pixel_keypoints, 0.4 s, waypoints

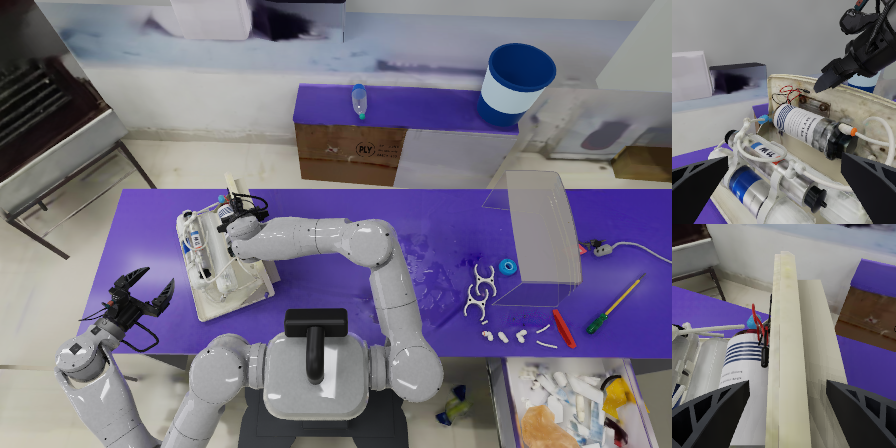R -289 -26 1197, -29 -28 91, 92 -34 19, 53. L -483 143 1061, 39 -66 64, 91 37 -17, 90. Camera 1304, 1 -46 -89

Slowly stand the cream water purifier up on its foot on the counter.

R411505506398493506418483505 L292631500
